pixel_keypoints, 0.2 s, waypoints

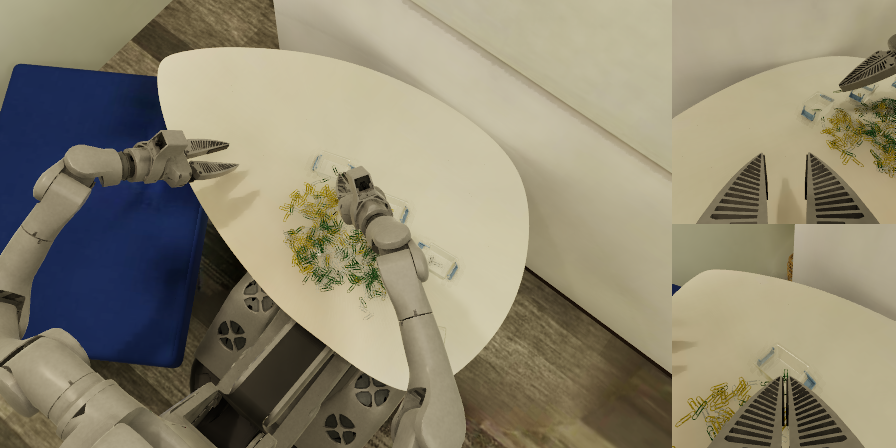R 19 -107 1382, -27 -45 85, 93 -35 11, 3. L -251 -155 1359, 71 -15 69, 43 86 -26, 47. Camera 1383, 0 -29 -96

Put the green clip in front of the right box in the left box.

R518450504501422505507419504 L346406500399420499385380501
